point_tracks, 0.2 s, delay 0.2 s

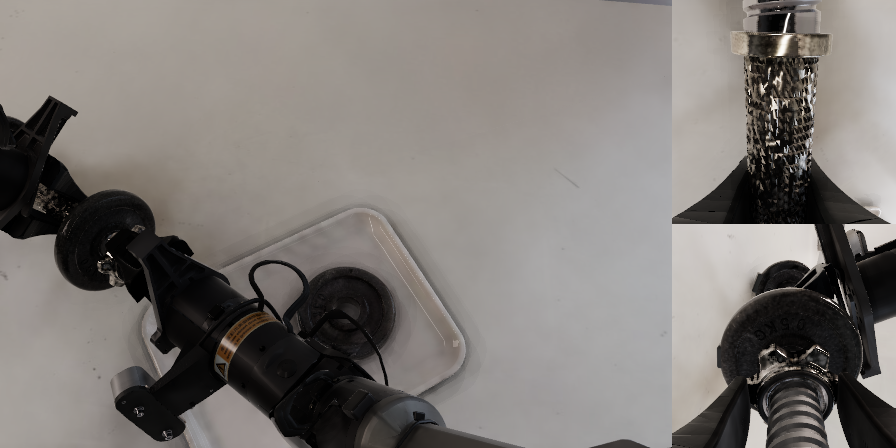R -165 34 599, -73 -41 55, -24 -60 -77, 46. L -247 -11 673, 43 32 84, 52 -85 7, 23. Camera 647, 0 -48 -88
0: (231.4, 336.9, 0.534)
1: (155.1, 285.7, 0.624)
2: (119.6, 242.2, 0.574)
10: (-40.0, 160.5, 0.572)
11: (83.9, 192.4, 0.674)
12: (59.2, 231.3, 0.671)

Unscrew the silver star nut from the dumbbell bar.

0: (231.2, 339.0, 0.534)
1: (174.1, 276.3, 0.637)
2: (97.5, 255.9, 0.564)
10: (-37.5, 160.5, 0.572)
11: (79.5, 204.0, 0.673)
12: (67.5, 222.0, 0.672)
